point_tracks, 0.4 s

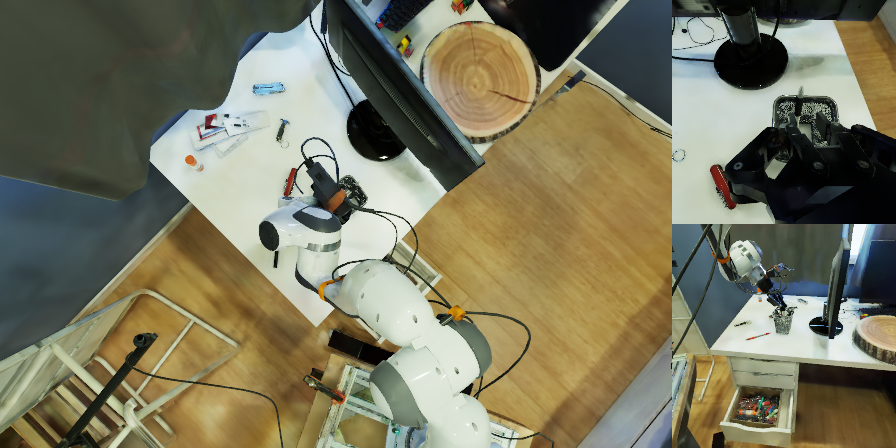R 25 -82 1347, 50 -32 81, 63 77 -9, 33. Camera 1474, 0 -10 -99
0: (322.0, 206.7, 1.250)
1: (338.9, 186.7, 1.349)
2: (351.0, 201.5, 1.344)

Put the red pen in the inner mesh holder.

0: (320.1, 241.8, 1.229)
1: (330.8, 215.7, 1.329)
2: (346.3, 227.5, 1.326)
